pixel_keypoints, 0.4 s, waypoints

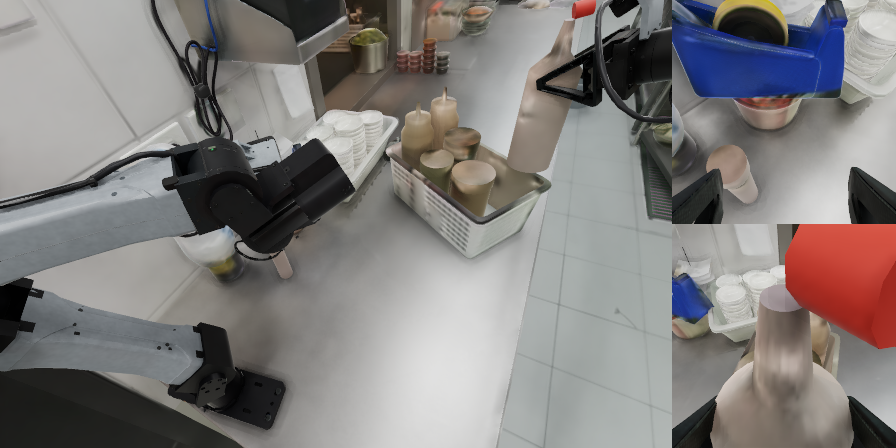R 318 -214 449, -58 -18 80, 74 -53 42, 64. L -91 -32 511, -10 -19 98, 95 -32 4, 66. Camera 549, -15 -69 -71

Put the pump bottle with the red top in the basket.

R843233487714271503727254464 L414512499449482503401502498
